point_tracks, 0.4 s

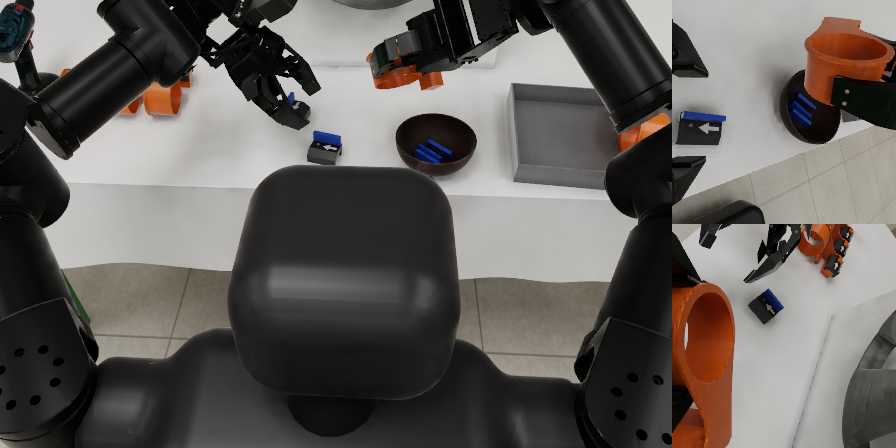R 89 -238 933, -50 15 85, 83 -18 52, 75. L -46 -188 971, 70 51 50, -21 82 -53, 68. Camera 685, -2 -68 -74
0: (443.9, 38.9, 0.831)
1: (368.4, 72.0, 0.908)
2: (416.5, 69.3, 0.958)
10: (250.2, 59.7, 0.911)
11: (301.1, 127.5, 0.947)
12: (314.1, 88.3, 0.994)

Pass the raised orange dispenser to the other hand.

0: (430.9, 41.5, 0.831)
1: (367.1, 69.8, 0.920)
2: (395.1, 69.9, 0.948)
10: (255.5, 53.7, 0.849)
11: (316.4, 113.7, 0.912)
12: (320.9, 62.7, 0.939)
